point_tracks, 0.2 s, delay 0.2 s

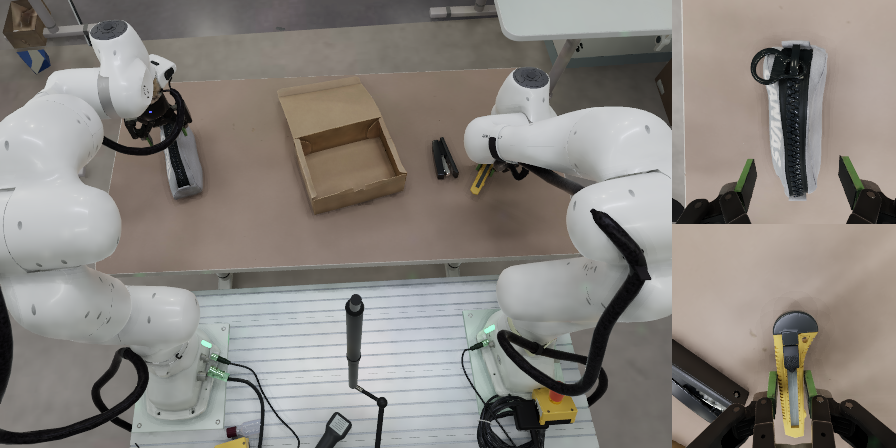R 386 -143 1280, 2 42 91, 86 46 -23, 24. L -414 -213 1233, 2 43 90, 94 -31 12, 81. Camera 1138, -2 -43 -90
0: (499.2, 141.7, 1.171)
1: (478.2, 164.5, 1.285)
2: (494.2, 172.0, 1.275)
10: (151.4, 106.5, 1.125)
11: (188.7, 131.9, 1.239)
12: (148.4, 143.7, 1.227)

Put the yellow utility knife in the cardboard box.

0: (487.5, 131.4, 1.118)
1: (467.9, 155.5, 1.231)
2: (475.9, 155.4, 1.232)
10: (151.3, 106.6, 1.125)
11: (188.7, 132.0, 1.239)
12: (148.4, 143.8, 1.227)
